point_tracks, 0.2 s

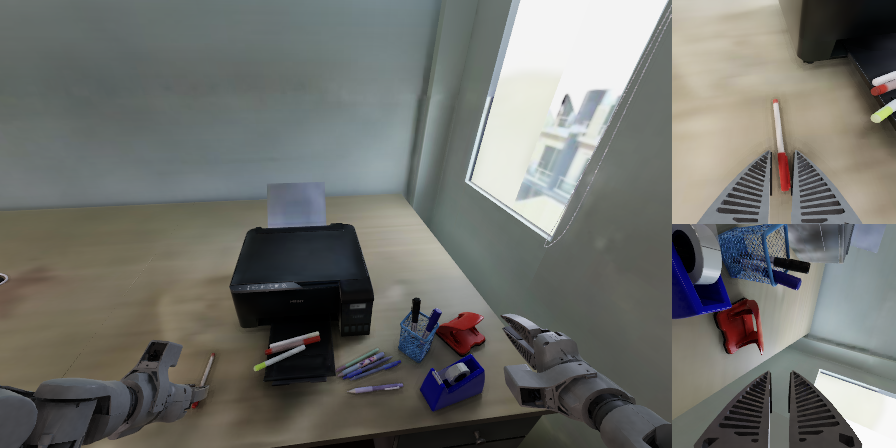R 395 229 617, 6 -14 99, -21 -97 -13, 24. L -323 387 632, 4 45 89, 100 5 -7, 27. Base. Camera 675, 0 -86 -51
0: (546.8, 357.8, 0.499)
1: (510.5, 333.4, 0.620)
2: (508.0, 315.7, 0.614)
10: (166.5, 396.0, 0.525)
11: (207.1, 391.0, 0.630)
12: (187.9, 389.2, 0.633)
base: (0.000, 0.000, 0.000)

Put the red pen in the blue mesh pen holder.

0: (546.7, 357.9, 0.499)
1: (510.4, 333.6, 0.620)
2: (507.9, 315.7, 0.614)
10: (166.6, 396.3, 0.525)
11: (207.0, 391.3, 0.630)
12: (187.9, 389.4, 0.633)
